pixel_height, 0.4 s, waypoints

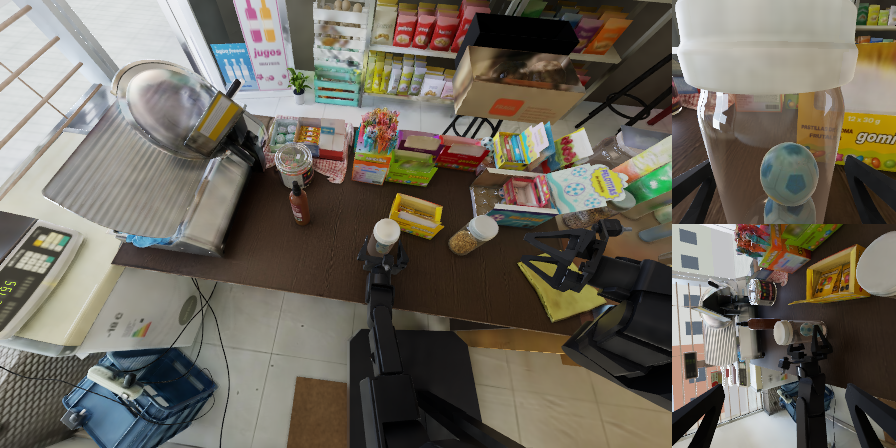R 398 448 157, -66 49 56, 49 85 -17, 95. L 158 686 265, 14 -1 99, 99 0 -14, 98. Camera 755, 2 90 43, 100 -2 0

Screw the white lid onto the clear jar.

R530250307500500500502 L383252083502500501502
